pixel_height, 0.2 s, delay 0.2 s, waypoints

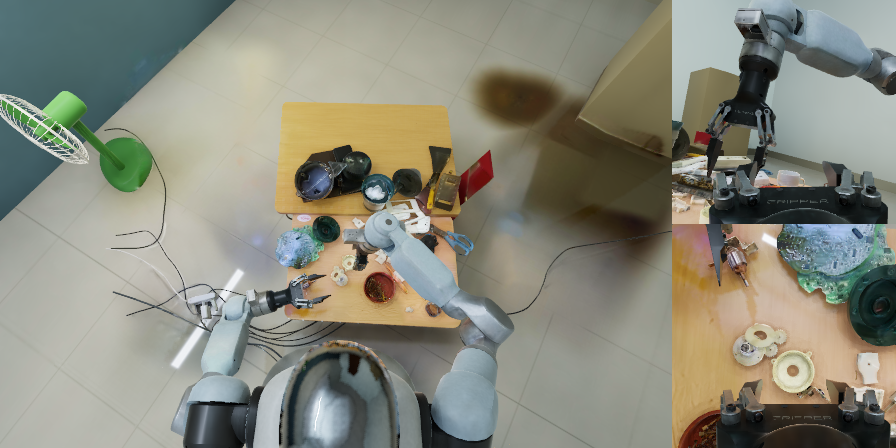R 56 1278 367, -22 98 1, 1 -1 100, 67. L -34 1231 265, 96 -14 24, 22 -16 -96, 69. Camera 1354, 0 93 36, 100 0 0

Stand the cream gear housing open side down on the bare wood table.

R352261042499501510498 L326286122500500500499
